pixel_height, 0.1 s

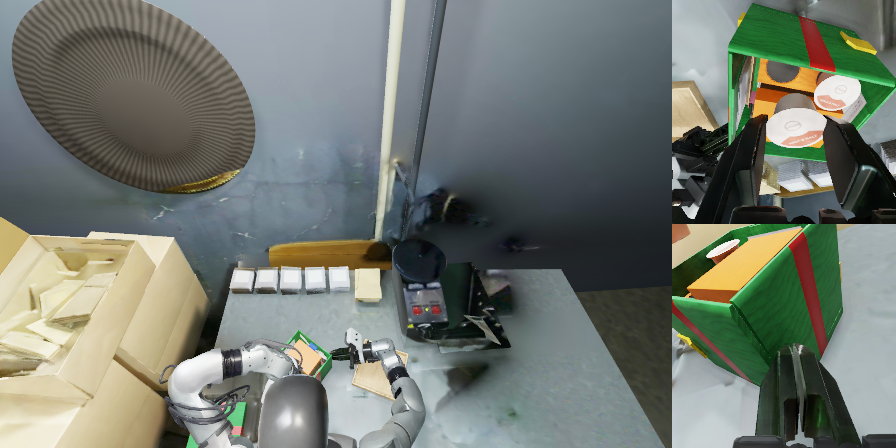R -5 1003 339, -96 27 -1, 8 33 94, 0. L -108 913 266, 8 97 23, -91 -2 42, 35. Camera 1071, 1 75 66, 100 -1 0

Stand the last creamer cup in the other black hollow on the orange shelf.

R331356068500500500500 L296374154498501500494
